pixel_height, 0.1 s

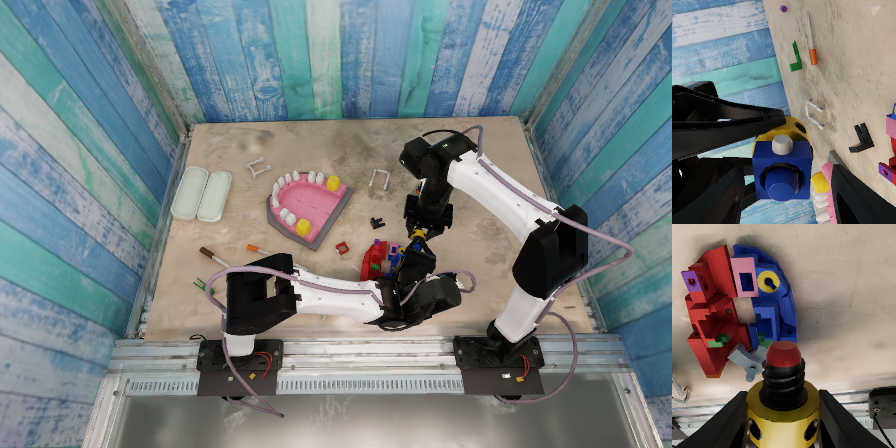R 178 769 415, -10 98 -18, 97 6 -24, 36. L 166 768 381, 22 32 92, -23 93 -27, 48. Camera 924, -2 86 50, 100 2 0

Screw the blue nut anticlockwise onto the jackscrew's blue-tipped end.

R418231151500500500464 L416247158501500500501
